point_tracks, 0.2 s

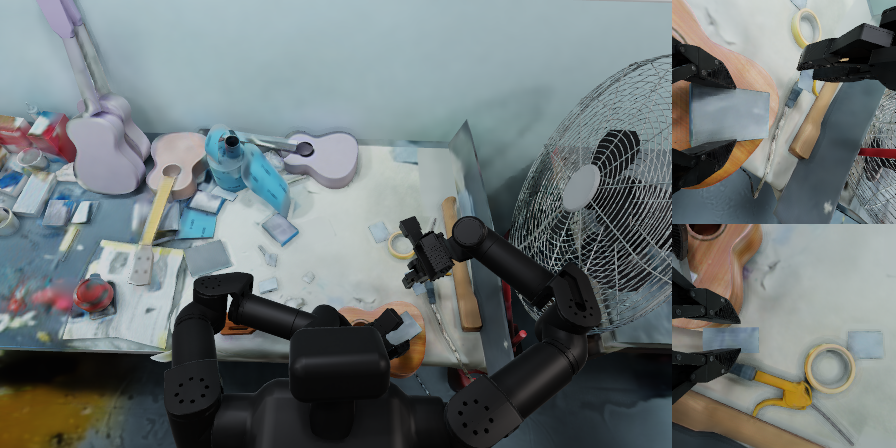R 233 165 1204, -5 41 91, 92 -34 20, 33. L 170 303 1149, 58 1 82, 60 67 -44, 65. Camera 1249, 1 -49 -87
0: (426.2, 267.6, 1.095)
1: (408.0, 284.1, 1.198)
2: (424.0, 277.3, 1.209)
10: (375.8, 342.9, 1.051)
11: (407.8, 345.5, 1.130)
12: (387.3, 321.5, 1.168)

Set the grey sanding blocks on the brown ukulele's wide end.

0: (426.2, 267.6, 1.095)
1: (409.7, 283.4, 1.200)
2: (422.4, 278.0, 1.208)
10: (376.8, 344.1, 1.054)
11: (407.3, 344.8, 1.136)
12: (389.8, 324.1, 1.167)
